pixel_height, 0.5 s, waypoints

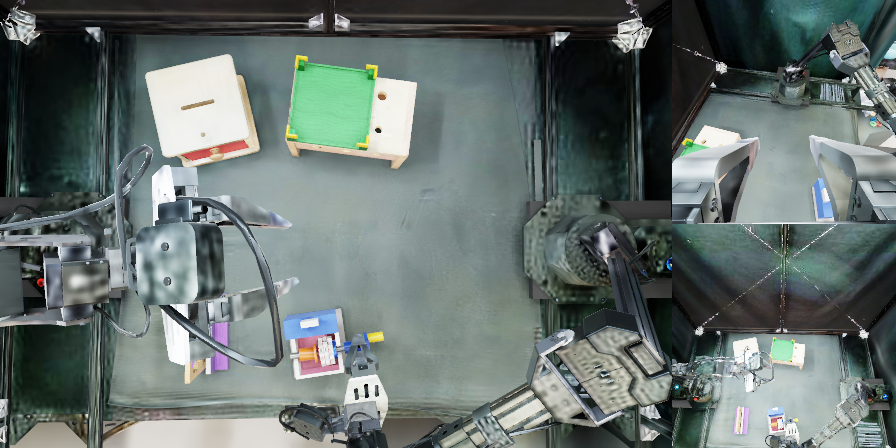R 54 784 -169, -12 75 65, 9 66 -75, 40. L -40 423 -4, 84 54 8, 12 -4 -99, 46. Camera 884, 2 100 6, 100 -2 0

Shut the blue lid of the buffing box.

R383380158499499500501 L289267413492489524485
